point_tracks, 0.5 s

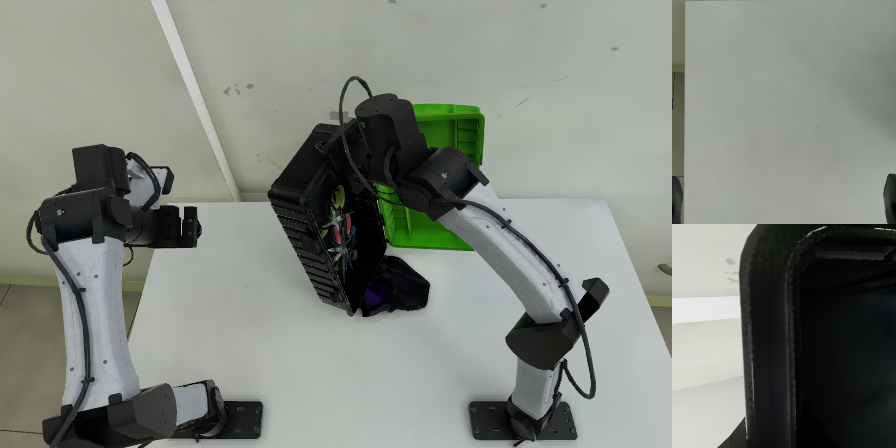R -18 -129 692, -61 -31 73, 41 67 62, 12. L -296 10 727, 5 8 100, 100 -1 -5, 98. Camera 918, -3 -53 -85
0: (372.7, 161.8, 0.604)
1: (321.0, 140.3, 0.682)
2: (329.1, 155.4, 0.702)
10: (132.3, 224.9, 0.607)
11: (201.8, 229.5, 0.724)
12: (136.6, 230.3, 0.730)

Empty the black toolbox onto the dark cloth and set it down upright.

0: (358.9, 155.1, 0.608)
1: (311.2, 131.7, 0.686)
2: (315.5, 141.5, 0.699)
10: (132.3, 225.0, 0.607)
11: (201.8, 229.5, 0.724)
12: (136.6, 230.4, 0.730)
